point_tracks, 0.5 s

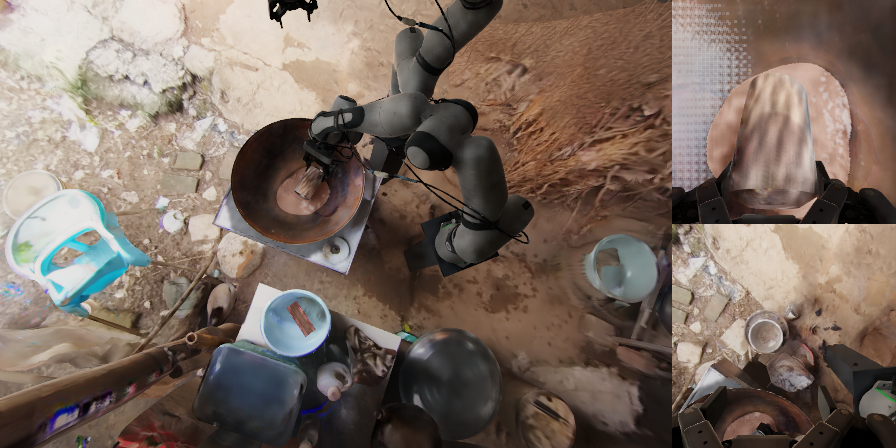R -133 -658 1066, 0 20 98, 97 -26 5, 89. L -89 -203 1365, -37 68 63, -82 -56 12, 77. Camera 1413, 0 -20 -98
0: (290.3, -9.5, 0.949)
1: (279.2, 27.3, 1.064)
2: (311.6, 19.8, 1.069)
10: (324.8, 152.3, 1.290)
11: (305.4, 169.5, 1.371)
12: (324.3, 182.0, 1.360)

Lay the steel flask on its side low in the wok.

0: (290.2, -9.6, 0.949)
1: (279.3, 27.3, 1.064)
2: (311.6, 19.7, 1.069)
10: (324.5, 153.6, 1.318)
11: (308.4, 173.4, 1.391)
12: (319.2, 180.7, 1.385)
